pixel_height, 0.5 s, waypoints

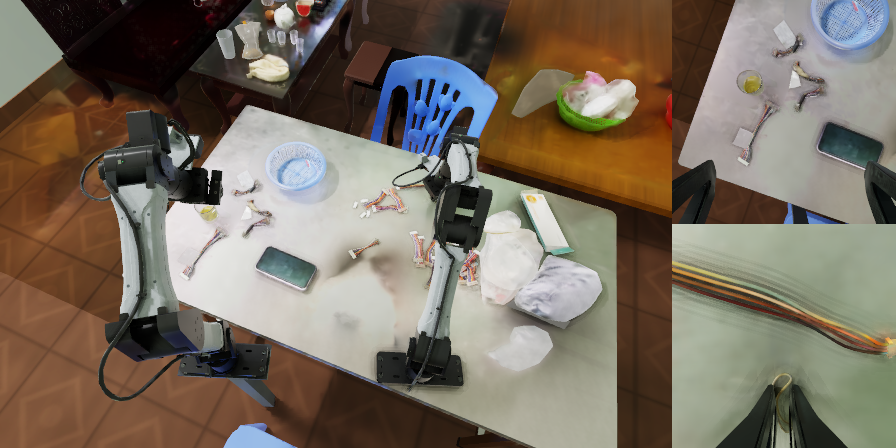R 309 943 673, -5 99 9, 89 0 45, 12. L -287 646 475, 3 87 49, 100 0 -5, 98. Camera 956, 1 85 52, 100 -1 0

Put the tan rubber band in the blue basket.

R438192044498501500498 L196190311
